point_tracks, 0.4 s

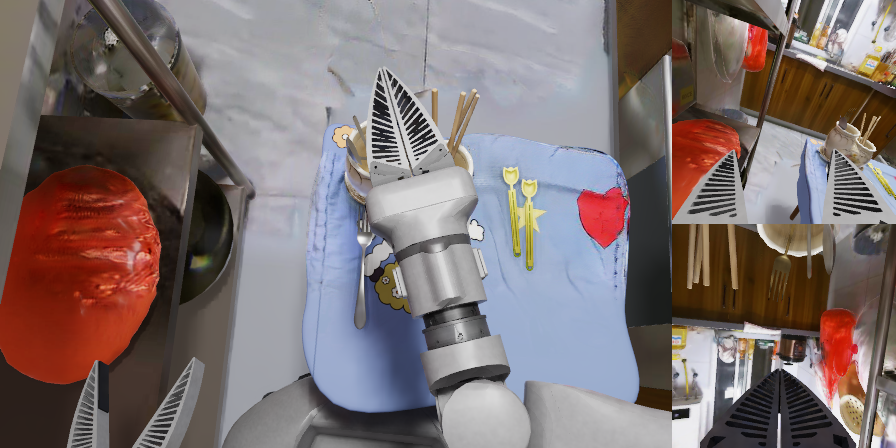R 51 -144 573, -22 -94 27, -97 25 7, 0. L -211 163 623, 12 -81 57, 93 -11 -35, 119. Camera 857, -7 -22 -97
0: (416.1, 191.3, 0.540)
1: (395.1, 80.6, 0.572)
2: (376.1, 85.9, 0.573)
10: (108.2, 486.6, 0.554)
11: (199.0, 369.0, 0.599)
12: (97.5, 371.1, 0.647)

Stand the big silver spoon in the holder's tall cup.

0: (409.9, 210.5, 0.556)
1: (400.8, 98.3, 0.587)
2: (355.9, 111.8, 0.591)
